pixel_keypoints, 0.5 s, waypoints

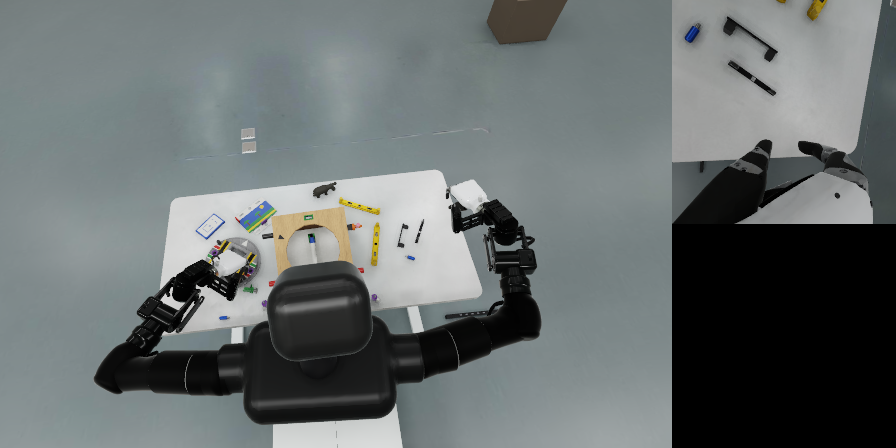R 374 -70 1155, -24 23 94, -22 -96 17, 25, tips -3 143 198, -3 171 212, -19 118 166, -41 123 160, -62 131 156. L -314 182 1182, 25 56 79, 42 -80 43, 20, tips 13 120 201, 15 162 215, 27 115 170, 49 119 164, 70 124 158. Camera 1151, -1 -49 -87

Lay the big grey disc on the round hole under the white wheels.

R633452500613480500609457501t500501499i500500500m500500500 L391554500410576497408583504t500503499i500495499r500500500
